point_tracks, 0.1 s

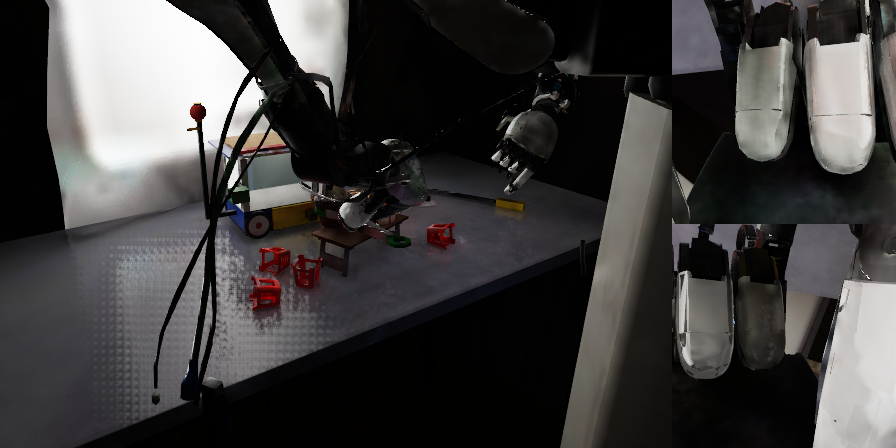R 359 -81 1122, 17 89 43, 53 -45 71, 33, tips 41 100 68, 43 40 74, 27 74 5, 41 73 -7, 56 69 -19. L 38 -6 836, -12 82 55, 81 -25 54, 23, tips 35 -97 72, 36 -48 76, 19 -74 13, 33 -75 -3, 47 -74 -14. Camera 412, 0 -92 -38
0: (511.8, 126.8, 1.070)
1: (509.4, 189.1, 1.103)
2: (517.4, 178.7, 1.141)
3: (0.041, 0.100, 0.068)
4: (0.043, 0.040, 0.074)
5: (0.027, 0.074, 0.005)
6: (0.041, 0.073, -0.007)
7: (0.056, 0.069, -0.019)
10: (374.1, 148.3, 0.770)
11: (372.3, 216.5, 0.848)
12: (350.3, 223.3, 0.825)
13: (0.035, -0.097, 0.072)
14: (0.036, -0.048, 0.076)
15: (0.019, -0.074, 0.013)
16: (0.033, -0.075, -0.003)
17: (0.047, -0.074, -0.014)

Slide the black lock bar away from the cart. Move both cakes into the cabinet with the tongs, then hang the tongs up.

0: (511.9, 126.9, 1.070)
1: (509.0, 189.8, 1.101)
2: (518.0, 178.1, 1.143)
3: (0.041, 0.099, 0.068)
4: (0.043, 0.041, 0.074)
10: (355.5, 142.4, 0.789)
11: (352.1, 209.3, 0.867)
12: (333.2, 214.6, 0.847)
13: (0.035, -0.097, 0.073)
14: (0.036, -0.047, 0.076)
